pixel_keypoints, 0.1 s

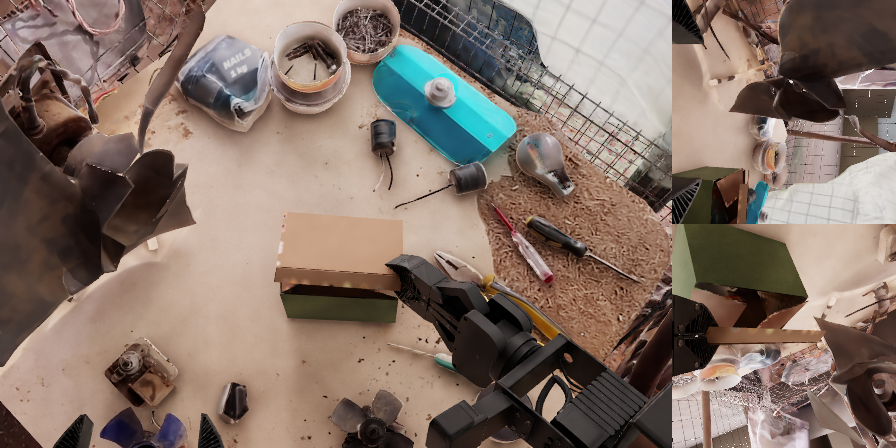R 67 44 722, -64 -50 59, 4 -78 -62, 1. L -177 168 633, 0 -81 59, 100 -1 -1, 108. Camera 831, 0 -36 -93

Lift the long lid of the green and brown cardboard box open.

R645658500560570498562552502
